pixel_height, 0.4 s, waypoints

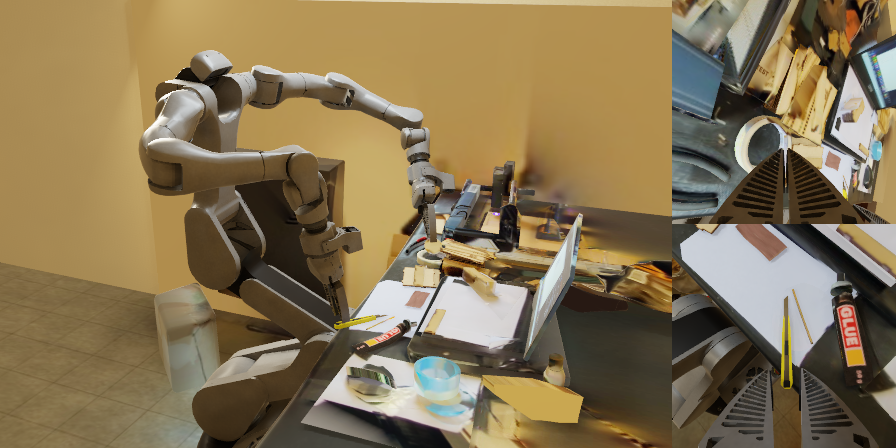R 11 781 1515, 23 97 11, 42 1 -91, 36. L 284 749 1927, 10 74 -66, 10 -67 -73, 2. Camera 818, 0 34 94, 100 0 0

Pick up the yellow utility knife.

R342318023500500500499 L432246047500500500498
